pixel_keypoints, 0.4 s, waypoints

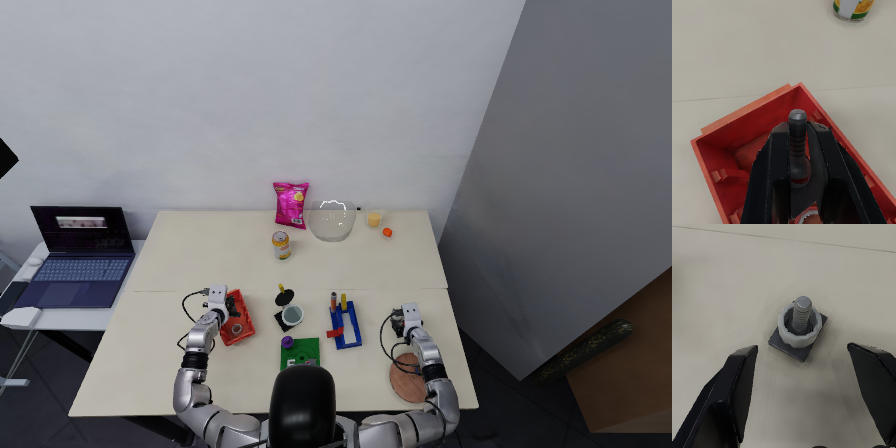R 219 318 1104, -17 -13 98, 98 -14 15, 57. L -345 247 1085, 8 -25 97, 100 5 -7, 11. Camera 1089, 2 -65 -76

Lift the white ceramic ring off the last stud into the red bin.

R580667500553646499577639501 L379643511397614511392614510
